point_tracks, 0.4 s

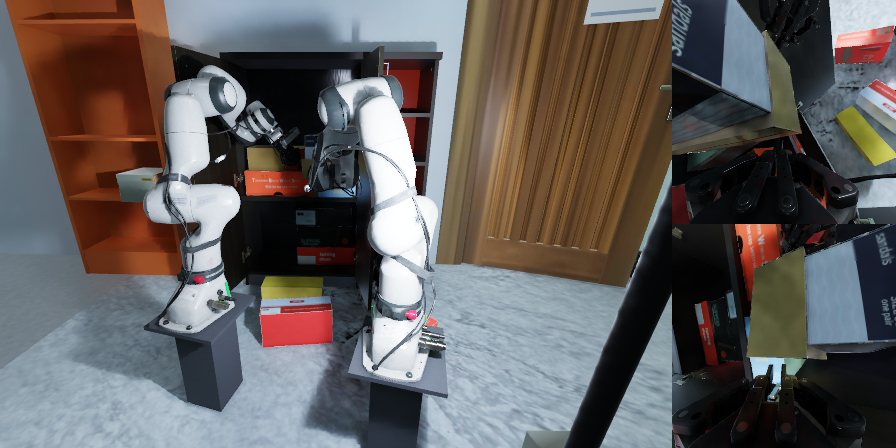R 13 -245 1442, -5 7 100, 15 -99 8, 15. L -173 -272 1513, 57 73 38, -45 66 -60, 1. Camera 921, 1 -94 -33
0: (340.4, 164.4, 1.323)
1: (338.2, 174.9, 1.441)
2: (339.4, 167.5, 1.444)
10: (284.7, 147.8, 1.467)
11: (299.3, 169.2, 1.507)
12: (301.4, 166.9, 1.519)

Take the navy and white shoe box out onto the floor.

0: (340.4, 163.1, 1.324)
1: (337.7, 177.9, 1.440)
2: (340.2, 162.1, 1.446)
10: (284.8, 145.7, 1.470)
11: (297.7, 169.2, 1.497)
12: (303.9, 162.2, 1.533)
